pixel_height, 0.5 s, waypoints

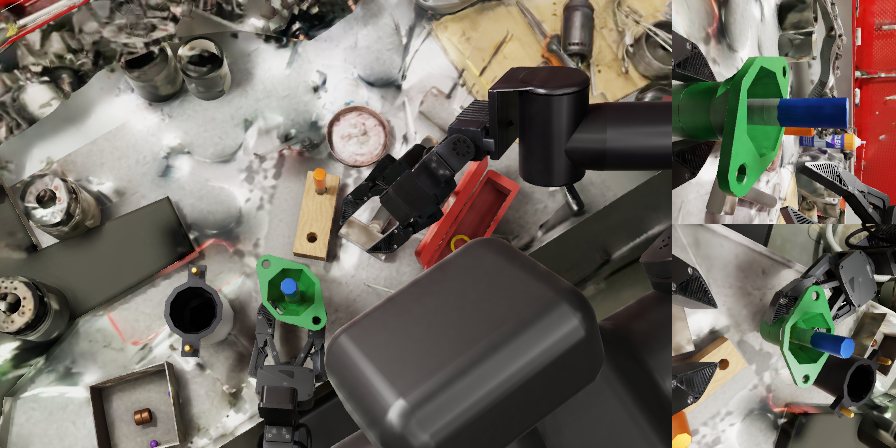R 36 1083 232, -53 79 -32, -67 -17 72, 49. L -62 1153 148, 6 24 97, 100 0 -6, 50. Camera 1203, 0 98 22, 100 0 0

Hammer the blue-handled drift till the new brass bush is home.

R374220082509485480501 L294297051500500500457
